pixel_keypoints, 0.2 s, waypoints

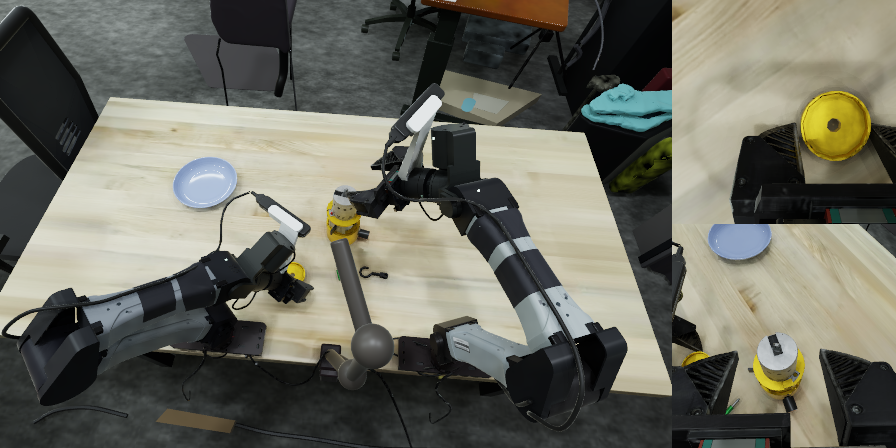R 56 -92 731, -71 -17 69, 58 -69 42, 79. L -108 123 886, 30 11 95, 77 56 -31, 68. Camera 846, 2 -50 -87

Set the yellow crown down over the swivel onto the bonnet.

R579440500513458498542408502 L432578500467590502444562498
